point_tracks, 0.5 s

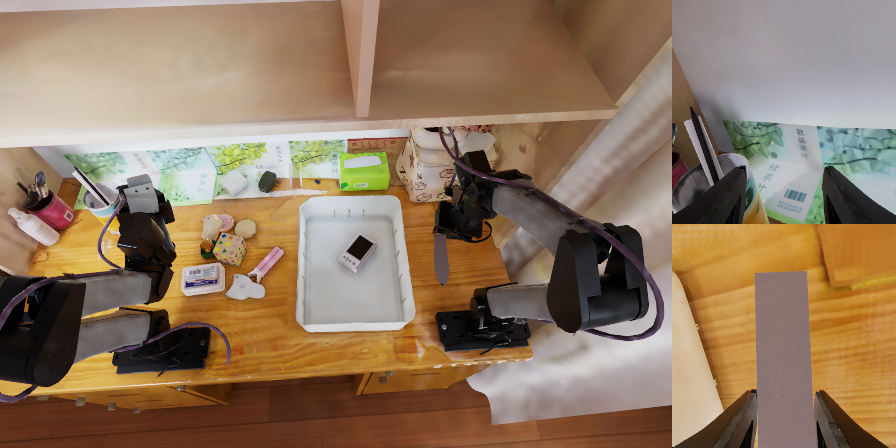R 255 20 889, -20 36 91, 96 25 11, 28. L -436 -74 816, -49 -75 44, 85 -31 42, 39. Camera 858, 0 -51 -86
0: (468.9, 213.0, 0.780)
1: (433.1, 230.0, 0.886)
2: (451.8, 235.1, 0.892)
10: (151.8, 231.7, 0.763)
11: (151.5, 186.5, 0.828)
12: (122.5, 193.7, 0.803)

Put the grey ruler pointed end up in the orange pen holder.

0: (460.8, 206.9, 0.750)
1: (417.9, 222.2, 0.849)
2: (434.6, 229.4, 0.860)
10: (168.5, 232.7, 0.740)
11: (174.7, 181.6, 0.798)
12: (143.4, 185.3, 0.774)
